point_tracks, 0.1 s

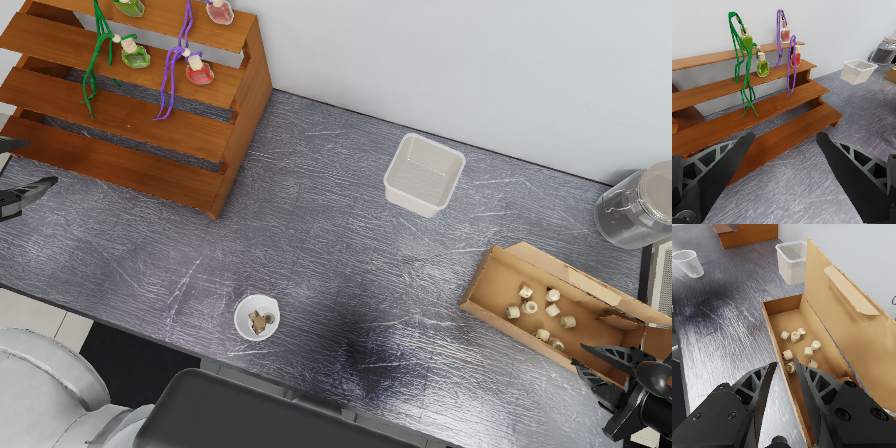R 358 192 683, -40 -25 88, 75 -64 16, 29. L -447 -94 697, 60 -37 71, 68 71 -20, 82. Camera 821, 0 -30 -95
0: (666.7, 404.6, 0.577)
1: (571.3, 367.5, 0.679)
2: (593.6, 344.5, 0.687)
10: (-62.3, 186.7, 0.612)
11: (53.9, 184.8, 0.687)
12: (15.8, 137.8, 0.707)

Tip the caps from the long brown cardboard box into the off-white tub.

0: (664.4, 399.6, 0.582)
1: (569.4, 366.9, 0.684)
2: (589.8, 343.3, 0.692)
